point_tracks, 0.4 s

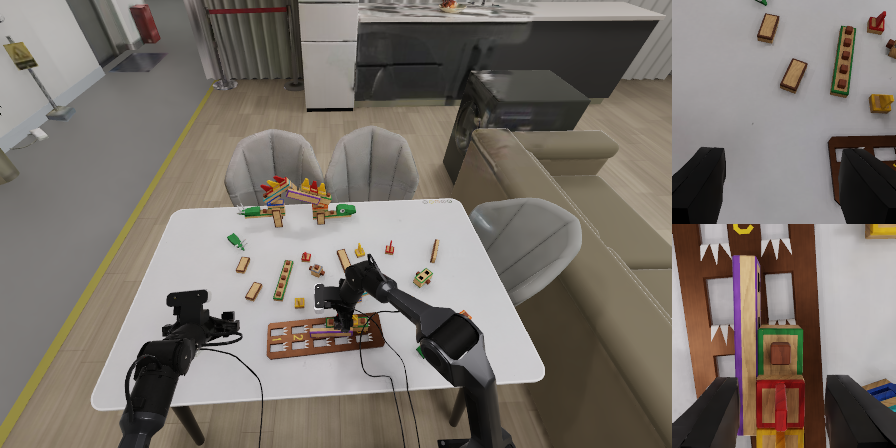R 4 269 886, -26 67 69, -3 -72 69, 43. L -287 221 713, -4 1 100, 100 -5 4, 60. Camera 907, 0 -69 -72
0: (349.4, 295.0, 0.803)
1: (337.8, 326.1, 0.865)
2: (337.1, 306.2, 0.908)
10: (191.6, 336.6, 0.593)
11: (231.0, 317.0, 0.714)
12: (196.5, 319.0, 0.711)

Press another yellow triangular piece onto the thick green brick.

0: (354.5, 289.8, 0.786)
1: (342.0, 321.9, 0.848)
2: (341.7, 301.4, 0.892)
10: (215.0, 317.9, 0.622)
11: (256.2, 300.4, 0.734)
12: (228.8, 299.0, 0.746)
